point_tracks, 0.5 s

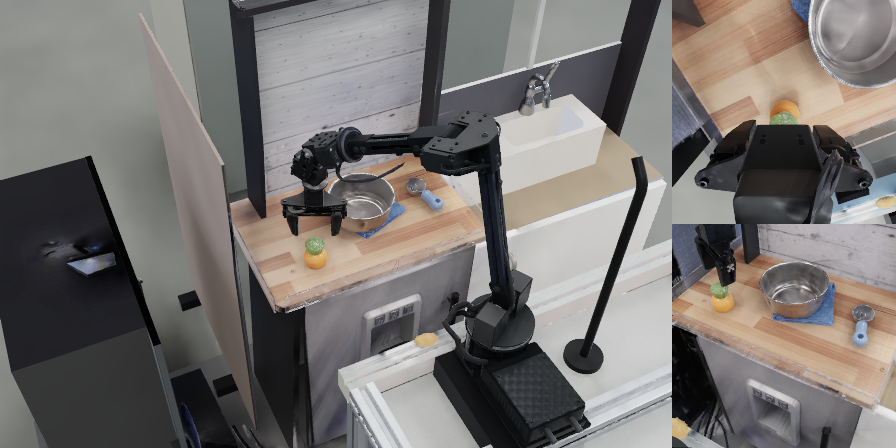R -34 3 1290, -1 71 71, 100 1 0, 52. Camera 985, -1 -71 -70
0: (313.8, 169.4, 1.205)
1: (292.2, 225.9, 1.290)
2: (337.3, 226.2, 1.290)

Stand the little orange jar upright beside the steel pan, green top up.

0: (311.4, 172.0, 1.206)
1: (290.1, 228.6, 1.291)
2: (335.2, 228.9, 1.291)
